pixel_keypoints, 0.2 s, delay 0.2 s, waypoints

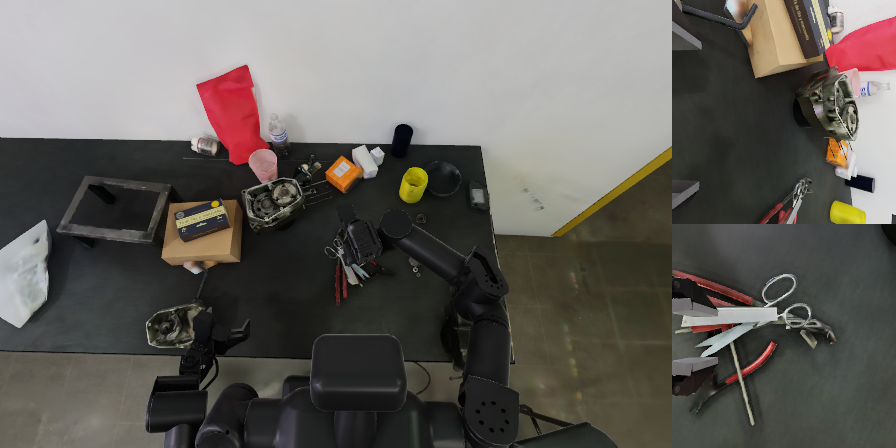R 63 108 1171, 0 34 94, 94 -33 12, 39. L -294 251 1074, 23 -48 85, 96 27 -11, 107. Camera 1219, 0 -41 -91

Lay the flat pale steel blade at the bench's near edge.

R509531532501554527516546526
